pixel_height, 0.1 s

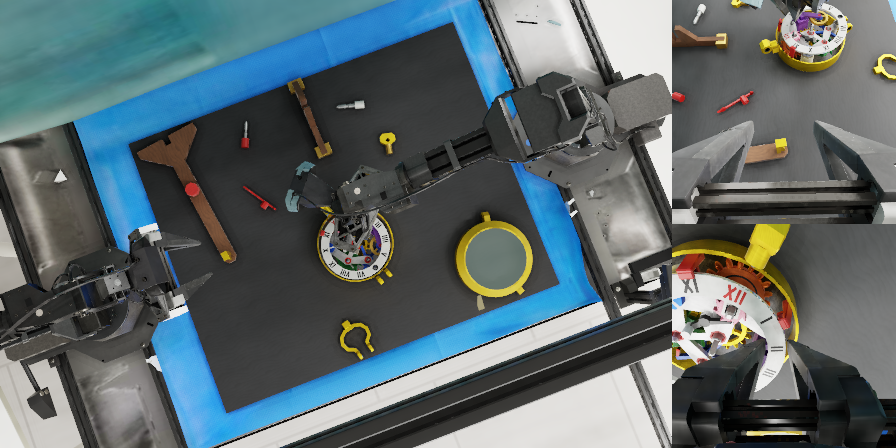R 46 1293 117, 12 99 -3, 32 -1 95, 15. L -231 1160 30, 76 58 29, 36 -1 -93, 50. Camera 1361, 0 100 8, 100 0 0

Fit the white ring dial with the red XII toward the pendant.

R362213067501501500485 L200260201500500500501
